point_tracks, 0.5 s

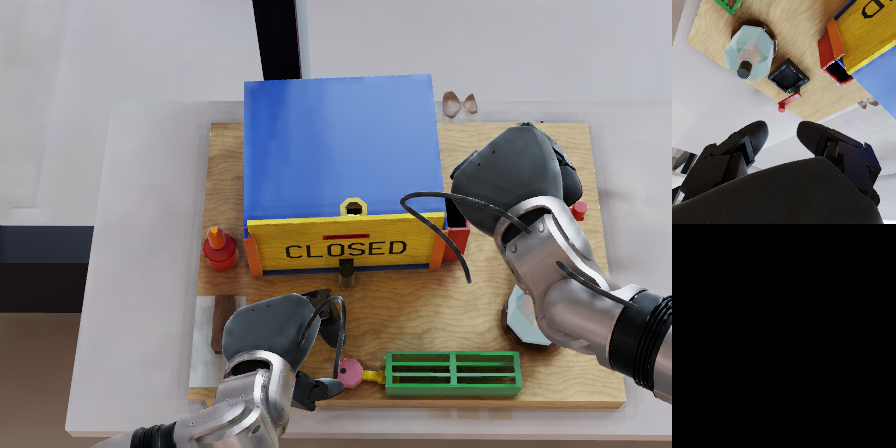R 166 -15 789, 41 15 90, -66 -63 41, 27, tips -12 59 127, -12 94 124, -47 34 57. L -2 133 861, 68 38 62, 8 -89 45, 32, tips 26 56 121, 29 96 126, 51 33 44. Camera 892, -1 -45 -89
0: (488.1, 180.9, 0.682)
1: (543.2, 223.4, 0.780)
2: (503.8, 190.9, 0.799)
3: (-0.012, 0.059, 0.127)
4: (-0.012, 0.094, 0.124)
5: (-0.047, 0.034, 0.057)
10: (241.7, 321.8, 0.786)
11: (336.4, 335.4, 0.873)
12: (331.8, 387.1, 0.849)
13: (0.026, 0.056, 0.121)
14: (0.029, 0.096, 0.126)
15: (0.051, 0.033, 0.044)

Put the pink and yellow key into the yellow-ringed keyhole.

0: (488.6, 179.5, 0.680)
1: (546.3, 223.6, 0.777)
2: (500.7, 185.9, 0.799)
10: (244.4, 322.8, 0.785)
11: (339.5, 333.4, 0.873)
12: (333.8, 391.7, 0.846)
13: (0.026, 0.057, 0.121)
